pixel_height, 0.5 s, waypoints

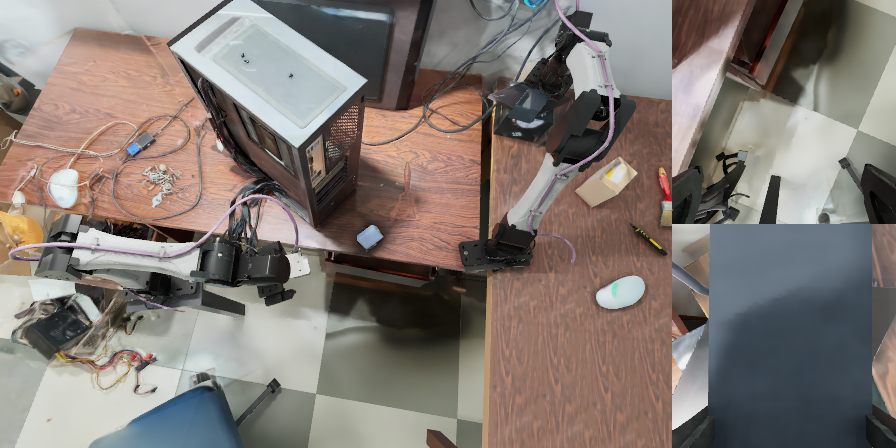R 593 803 687, 26 93 27, 77 -3 -63, 57. L -132 833 153, 41 91 13, 25 2 -97, 89. Camera 959, -1 95 32, 100 1 0

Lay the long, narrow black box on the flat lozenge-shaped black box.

R545081183511505494459 L295274164500503481501
